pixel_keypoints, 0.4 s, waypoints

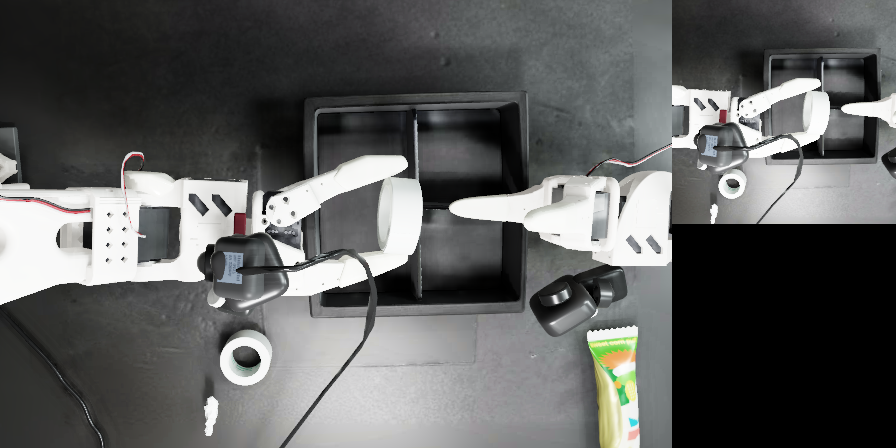R 94 -9 419, -100 -1 -5, -5 -10 99, 75. L 34 1 409, 99 5 13, -6 99 10, 47. Camera 522, 3 10 -99

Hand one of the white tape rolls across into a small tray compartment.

R809493518662501514621482521 L383485512567554491571442494
